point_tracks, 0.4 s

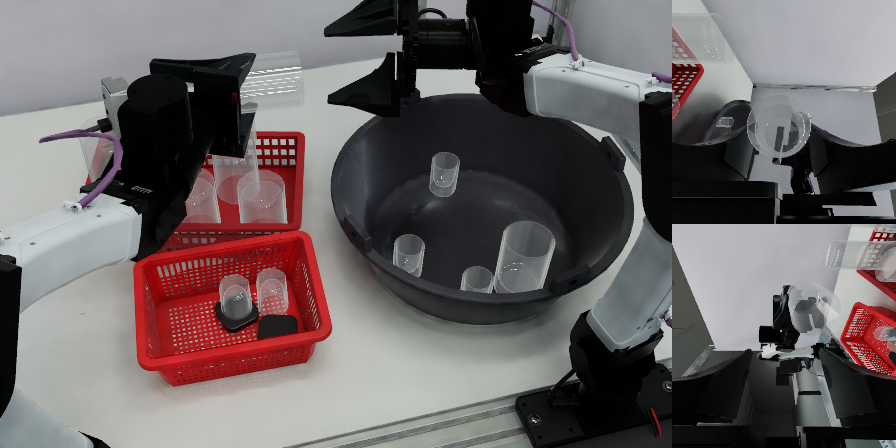R 1 -182 940, -100 -3 6, 3 66 75, 91. L -108 -162 977, 16 -66 73, 3 -74 -68, 65. Camera 885, 0 -69 -72
0: (444.5, 63.7, 0.933)
1: (335.8, 20.9, 0.898)
2: (338.4, 100.0, 0.981)
10: (215.9, 146.2, 0.889)
11: (241.5, 53.1, 0.948)
12: (244.8, 115.2, 1.005)

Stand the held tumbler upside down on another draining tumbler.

0: (487.9, 76.7, 0.932)
1: (370.2, 63.1, 0.938)
2: (401.4, 136.9, 1.008)
10: (198.9, 135.9, 0.883)
11: (229.0, 66.1, 0.964)
12: (220.5, 97.5, 0.991)
